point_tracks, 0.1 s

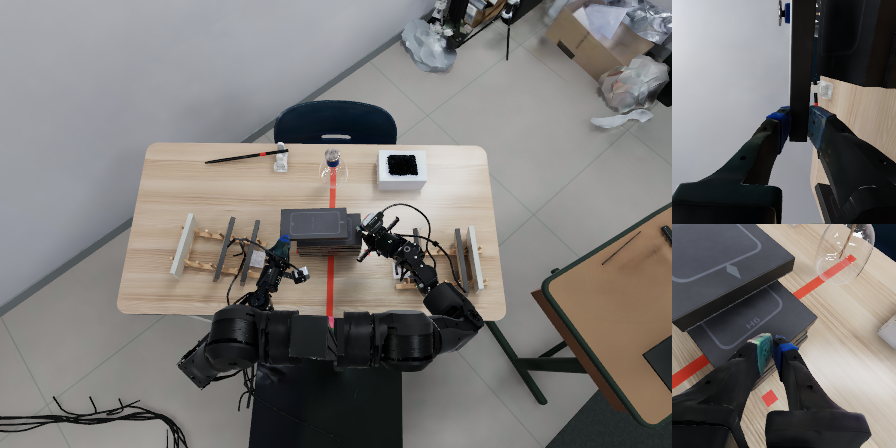R 69 12 1135, -60 -35 72, 68 -70 23, 0. L -139 40 1098, 29 -85 44, 1 46 89, 13. Camera 1210, -1 -33 -94
0: (388.2, 244.1, 1.049)
1: (357.2, 230.5, 1.133)
2: (361.8, 225.7, 1.138)
10: (271.4, 277.0, 1.045)
11: (287.4, 240.7, 1.112)
12: (286.0, 235.7, 1.083)

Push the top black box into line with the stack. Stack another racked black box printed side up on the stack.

0: (388.2, 244.1, 1.049)
1: (357.2, 230.5, 1.133)
2: (361.8, 225.7, 1.137)
10: (271.9, 277.0, 1.045)
11: (287.8, 239.6, 1.105)
12: (286.9, 236.6, 1.087)
